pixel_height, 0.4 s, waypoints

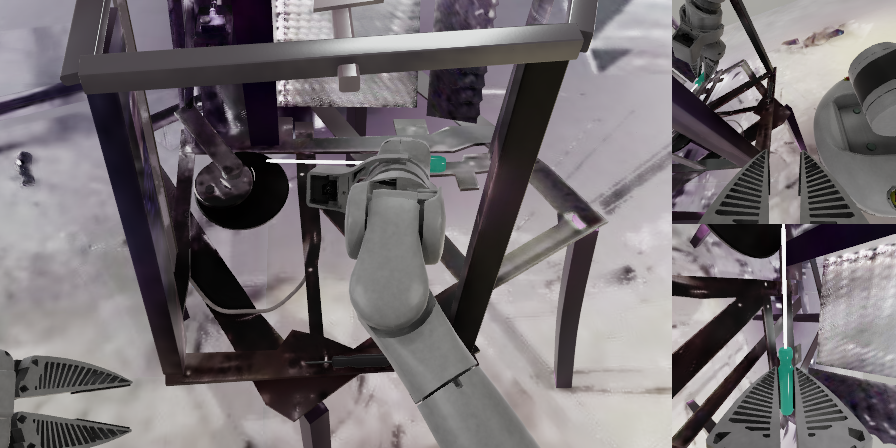R 82 808 640, 10 68 73, 3 -73 68, 18. L -228 786 306, 69 68 25, 6 29 -96, 39. Camera 1448, 0 83 56, 100 0 0

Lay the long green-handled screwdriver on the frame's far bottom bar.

R409142619493499494485 L114407661500500500501
